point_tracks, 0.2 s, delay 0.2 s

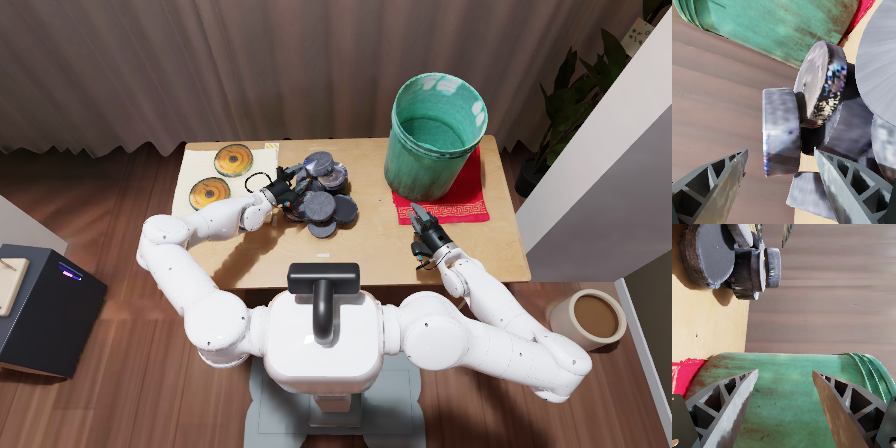R 228 -41 1209, -46 -74 49, -4 -53 -85, 45. L -106 -169 1344, 68 -55 49, 13 75 65, 52. Camera 1238, -2 -47 -88
0: (435.7, 241.0, 1.151)
1: (411.1, 216.2, 1.237)
2: (413.7, 204.1, 1.182)
10: (277.2, 191.6, 1.285)
11: (306.1, 182.1, 1.368)
12: (302.2, 164.1, 1.321)

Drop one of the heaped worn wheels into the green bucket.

0: (435.7, 241.0, 1.151)
1: (411.1, 216.4, 1.237)
2: (413.8, 204.1, 1.181)
10: (280.6, 189.6, 1.292)
11: (309.1, 180.3, 1.374)
12: (305.4, 162.4, 1.328)
